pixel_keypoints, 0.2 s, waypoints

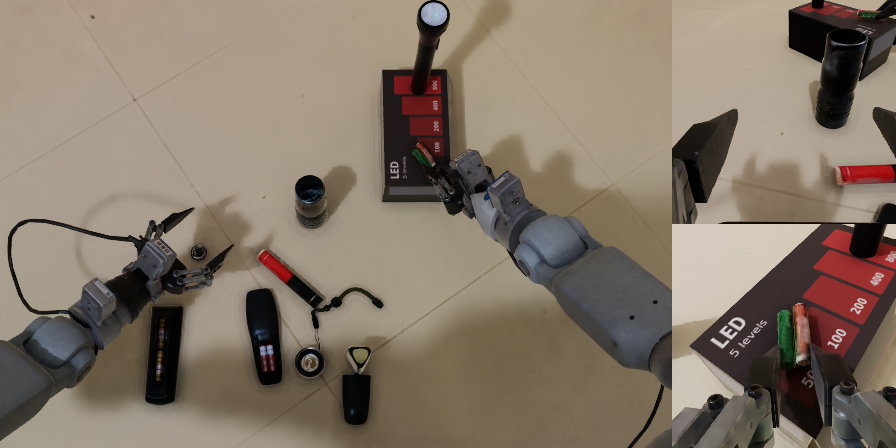R 154 -97 1438, -49 -45 74, 79 -58 17, 20. L -190 7 1349, 64 -57 52, 73 65 -18, 84. Camera 1460, 0 -27 -96

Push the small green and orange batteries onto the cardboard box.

R639459501583424501606399502 L318578500401542499351473500
